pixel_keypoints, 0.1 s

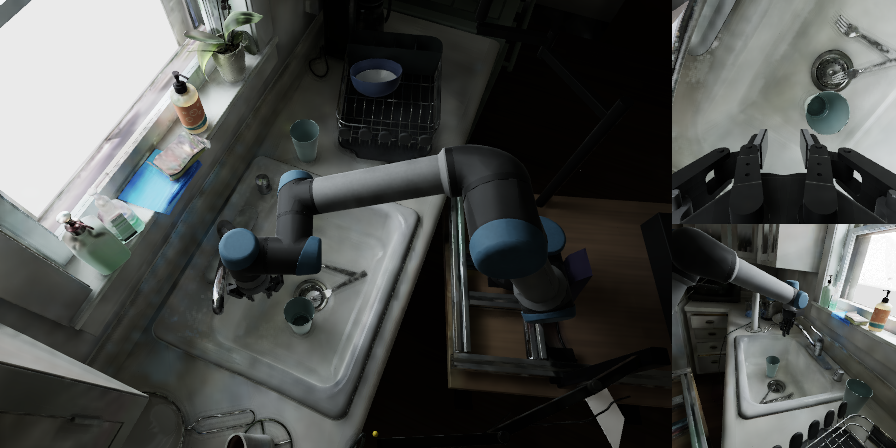R -189 174 1067, -2 45 89, 98 -17 10, 32. Camera 1142, 0 -45 -89

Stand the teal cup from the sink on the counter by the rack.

R449603571439621566462624563
